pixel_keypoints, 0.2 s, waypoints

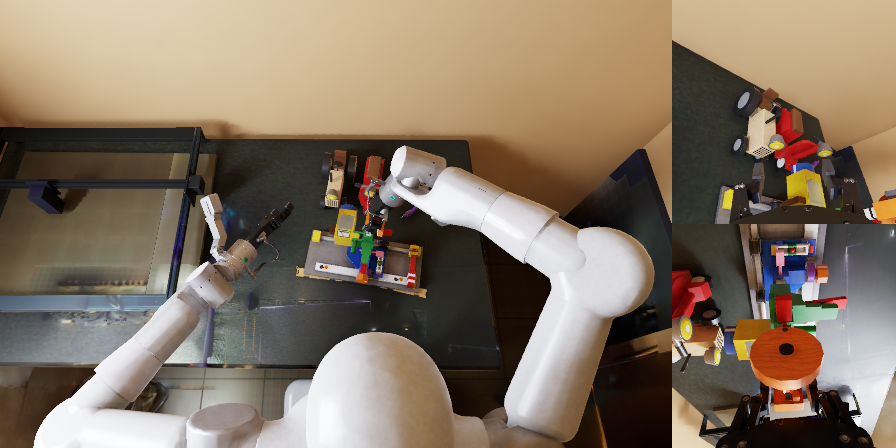R 78 -10 1033, -27 37 89, -16 89 -42, 33. L -134 -30 1073, 49 -62 62, 64 -22 -73, 56. Camera 1191, 0 -42 -91

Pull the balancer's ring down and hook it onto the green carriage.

R566448451546469455543497458 L416529500455475496436487502
